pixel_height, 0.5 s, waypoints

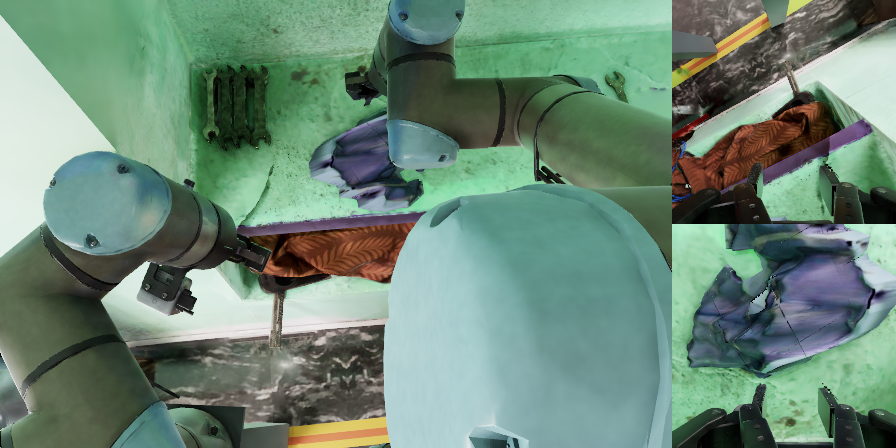R 68 652 495, -8 93 35, -99 -4 -11, 45. L -141 606 214, 11 97 23, -91 0 41, 50. Camera 759, -1 93 38, 100 1 0

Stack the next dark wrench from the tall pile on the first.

R254102099503500501499 L239247153500500500501
